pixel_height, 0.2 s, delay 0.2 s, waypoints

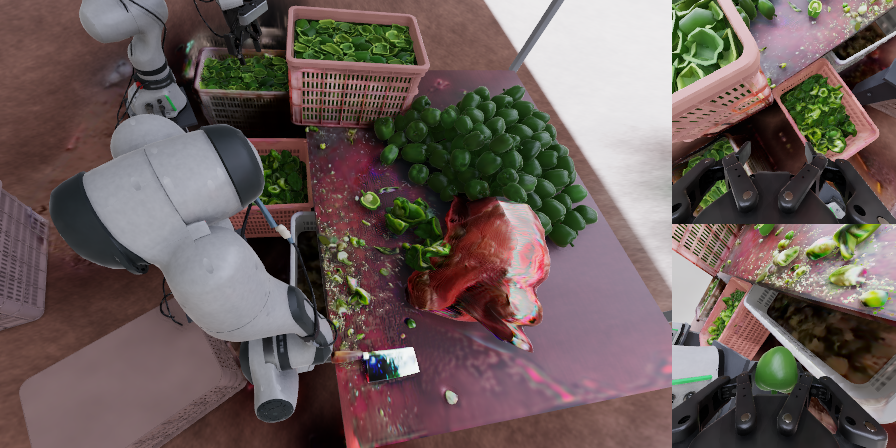R -73 932 193, -5 74 67, 62 55 -56, 63. L -234 681 1008, 22 97 -12, -47 0 -88, 89. Camera 1302, 8 88 47, 100 -9 0

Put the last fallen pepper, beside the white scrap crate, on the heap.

R304285439497502504460 L251059621499501500500
